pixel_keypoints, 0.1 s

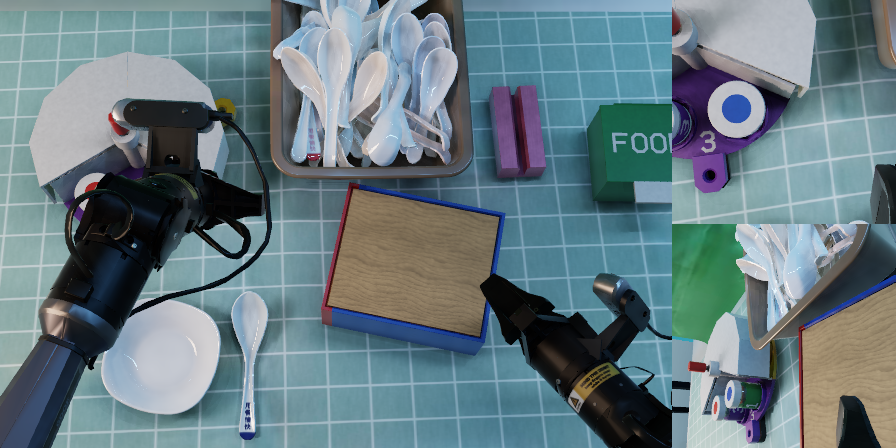R 169 69 915, -51 -59 63, 50 39 77, 29. L -131 -33 893, 9 -14 99, 99 6 -8, 0. Camera 1034, 0 -33 -94

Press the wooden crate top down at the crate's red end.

R747726500657589498676616502 L405521492448505491428500493
